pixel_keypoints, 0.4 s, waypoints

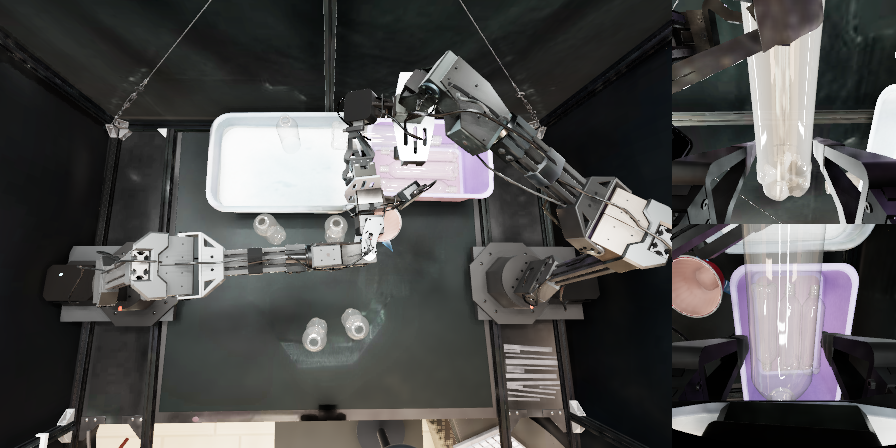R 128 -162 619, -2 10 99, 2 -99 10, 59. L 30 -162 610, -5 -98 18, -4 18 98, 50. Camera 857, 3 -18 -98

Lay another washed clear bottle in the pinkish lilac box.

R583333500566391502566357497 L520464500515380481517364521
